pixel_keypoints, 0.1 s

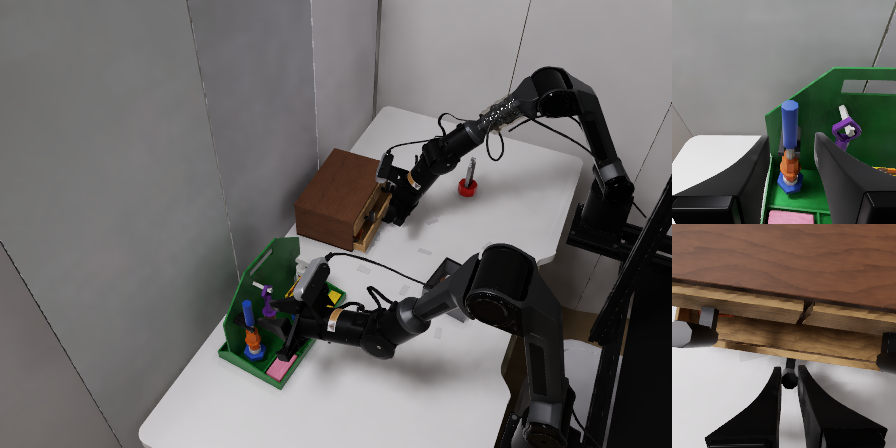R 128 -20 1430, -41 56 72, 25 -69 68, 13. L -117 160 1066, -87 -6 49, 41 -65 64, 36. Camera 1046, 0 -70 -71

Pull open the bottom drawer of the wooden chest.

R591448492568500496570491490 L495652500444618502428656498
